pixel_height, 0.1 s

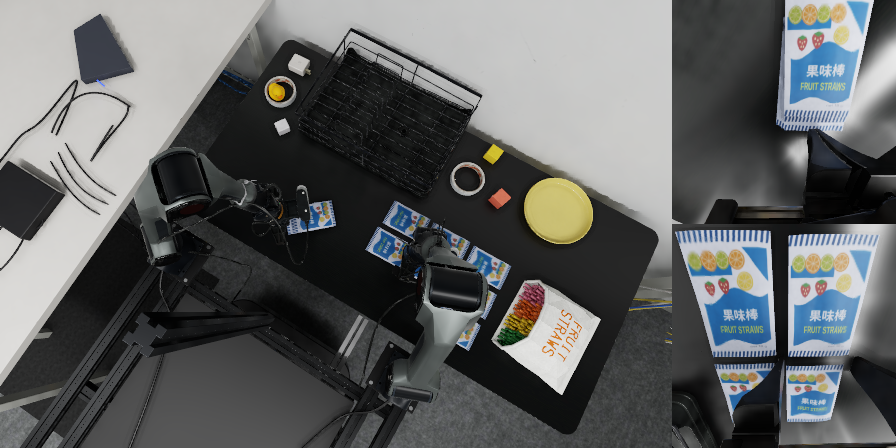R 191 1067 136, 0 100 -2, -51 -2 -86, 84. L -148 1063 236, 8 100 2, 16 0 -99, 0. Camera 1081, 0 98 21, 100 0 0

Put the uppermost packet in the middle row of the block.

R409256035500496500501 L284222016500500500500
